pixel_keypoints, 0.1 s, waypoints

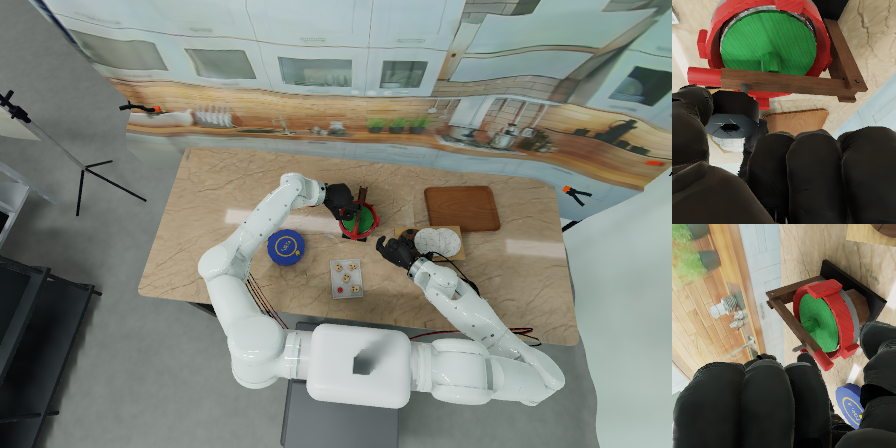R 193 64 1204, 5 -25 97, 78 61 12, 45, tips -38 -108 189, -18 -169 205, -24 -119 108, -11 -113 98, 0 -120 88. L 40 -37 1243, 16 61 77, 83 -51 23, 35, tips -47 129 202, -37 168 196, -32 128 106, -16 126 95, -5 130 83. Camera 1332, 1 -40 -92

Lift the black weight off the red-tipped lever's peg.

R556545503546519502559533502 L502451507512481506502490508t499501500i500501500
